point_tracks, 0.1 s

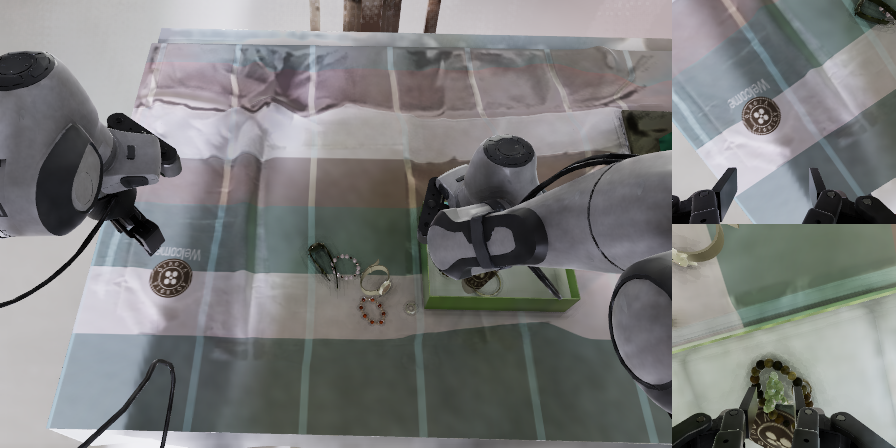R 238 69 1016, 0 49 87, 28 -84 47, 34. L -305 20 797, 0 48 88, 80 53 -29, 63. Camera 964, 0 -48 -88
0: (471.1, 230.0, 0.911)
1: (454.8, 271.2, 1.003)
2: (459.6, 247.3, 1.028)
10: (108.0, 195.7, 0.692)
11: (156.8, 251.4, 0.785)
12: (119.8, 222.8, 0.809)

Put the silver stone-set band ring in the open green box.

0: (460.0, 222.9, 0.854)
1: (449.7, 267.9, 0.945)
2: (453.2, 242.5, 0.970)
10: (108.1, 195.7, 0.692)
11: (156.8, 251.4, 0.785)
12: (120.1, 223.0, 0.809)
